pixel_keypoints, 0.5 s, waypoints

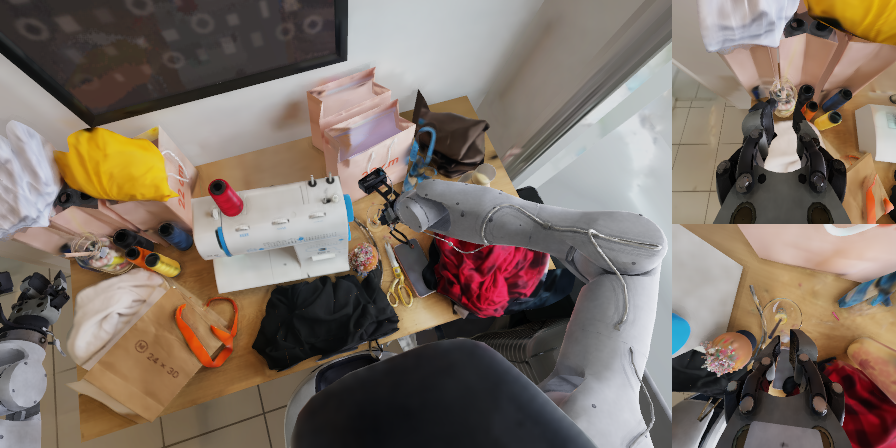R 140 -28 949, -21 4 98, 80 -57 20, 12. L -612 118 741, -25 -64 73, 96 -27 9, 21. Camera 1015, 0 -32 -95

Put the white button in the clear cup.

R565484523546491522551485519 L197652500230576501208587500
